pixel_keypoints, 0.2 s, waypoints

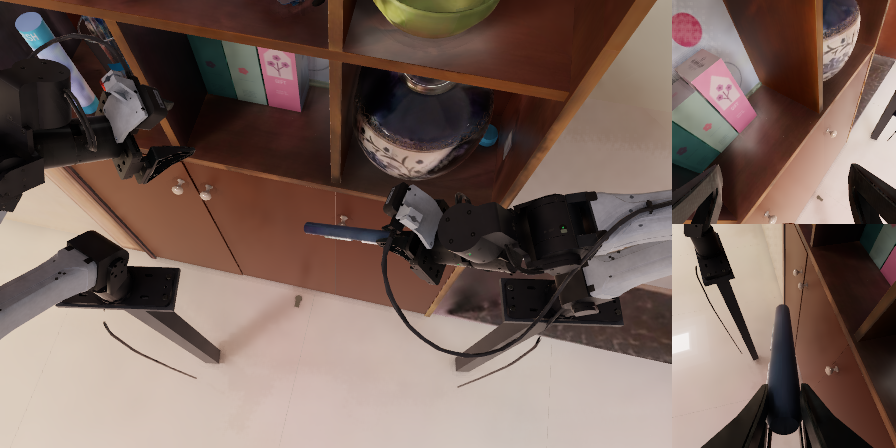R 76 20 760, -74 -6 67, 40 -85 36, 20. L -231 -136 742, 72 -24 65, 45 88 -18, 76. Camera 918, 0 -39 -92

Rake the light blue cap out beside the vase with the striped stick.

R644551483573526505580512494 L243382527343388526305308520
